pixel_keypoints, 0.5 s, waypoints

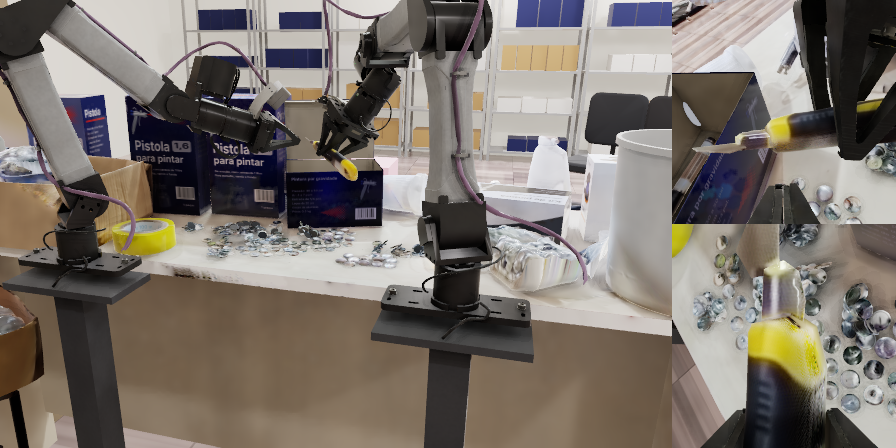R -15 -138 1101, -58 70 41, 72 21 66, 27. L -84 -163 1101, 86 19 47, 34 46 -82, 0. Camera 392, 0 -95 -30

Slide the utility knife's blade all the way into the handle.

R529321500485389503499398497 L399335551455362549453358548
